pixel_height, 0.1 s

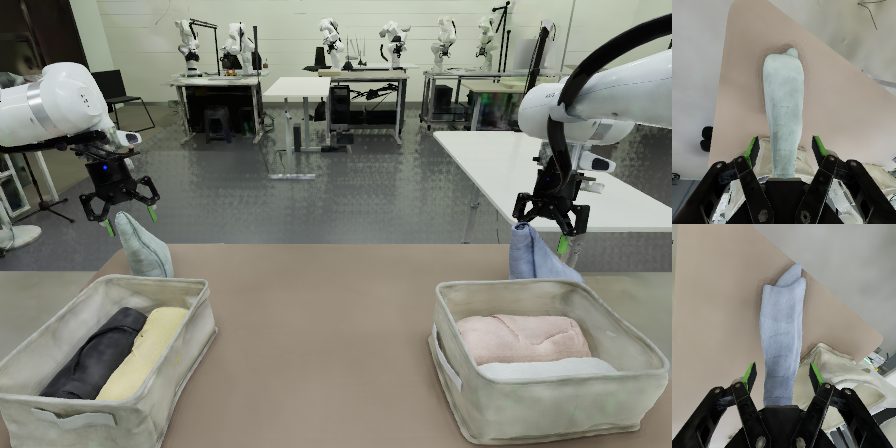R 446 431 689, -8 97 -23, 50 -16 -85, 85. L -460 414 742, 22 97 -12, 87 -14 48, 84. Camera 556, 0 48 88, 100 0 0

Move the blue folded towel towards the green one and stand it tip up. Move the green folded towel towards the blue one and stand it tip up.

R539253109501501500499 L139234125501500500501
